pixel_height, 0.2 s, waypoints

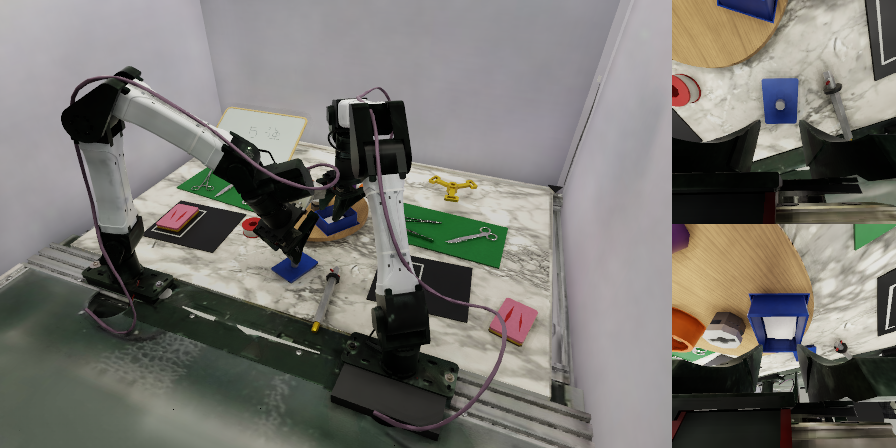R -10 601 876, -5 100 -3, 54 0 -84, 57. L -106 602 722, 34 87 37, 73 1 -68, 65. Camera 673, 0 59 80, 100 0 0

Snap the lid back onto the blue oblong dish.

R332208074501500500501 L288249072500500499501
